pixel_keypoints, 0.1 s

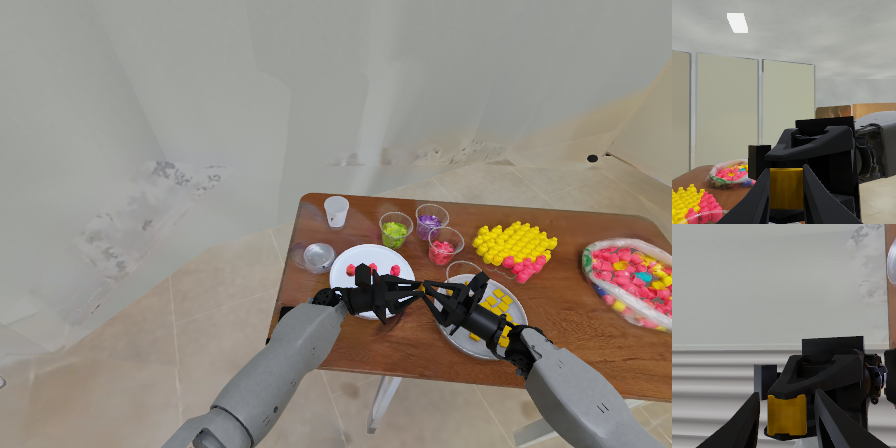R 189 137 695, -83 -48 29, -12 65 75, 33. L 172 136 692, 89 -25 -38, -7 76 -65, 20. Base. Camera 819, 0 -66 -75

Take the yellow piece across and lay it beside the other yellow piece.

R650643489598585498591607504 L529610495583607499581586494 B500500500
